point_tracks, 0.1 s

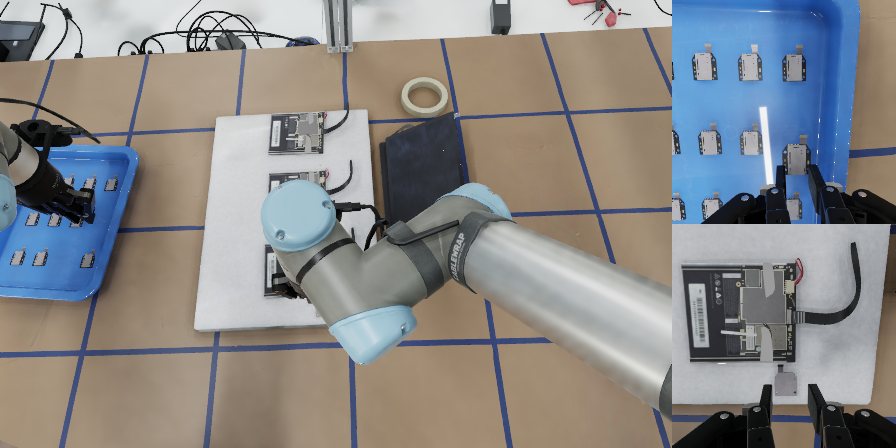R -24 118 718, 5 42 91, 100 -7 -2, 34. L -483 -14 822, 5 42 91, 100 0 -6, 24. Camera 778, -5 -41 -91
0: (314.5, 271.9, 0.609)
1: (305.2, 296.2, 0.719)
2: (337.6, 294.0, 0.717)
10: (39.5, 184.9, 0.714)
11: (93.0, 216.5, 0.821)
12: (70.8, 216.5, 0.824)

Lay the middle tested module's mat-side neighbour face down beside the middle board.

0: (314.0, 271.0, 0.607)
1: (304.5, 295.3, 0.716)
2: (337.2, 293.1, 0.715)
10: (38.4, 184.1, 0.712)
11: (86.1, 215.8, 0.820)
12: (75.9, 215.7, 0.821)
